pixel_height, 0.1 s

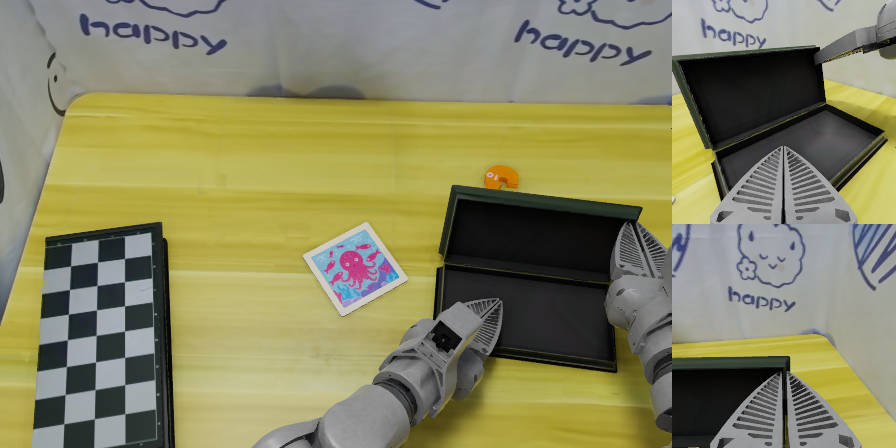R 383 754 431, 15 41 90, 99 0 -16, 2. L 213 843 363, 61 46 65, 73 1 -69, 0. Camera 861, 0 86 51, 100 0 0

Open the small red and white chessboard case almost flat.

R625226085482500503498 L491311014498500500500
